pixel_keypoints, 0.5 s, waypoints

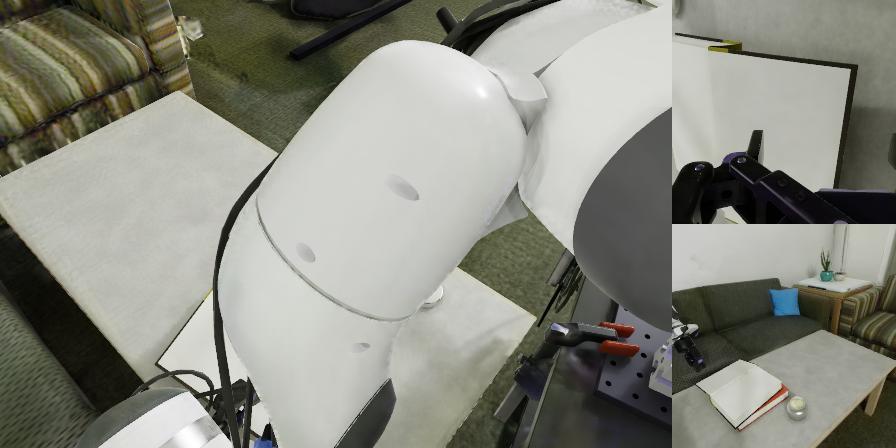R -126 274 654, 28 8 96, -41 91 5, 89. Camera 771, 0 -67 -75

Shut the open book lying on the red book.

R381825562439730552409831551
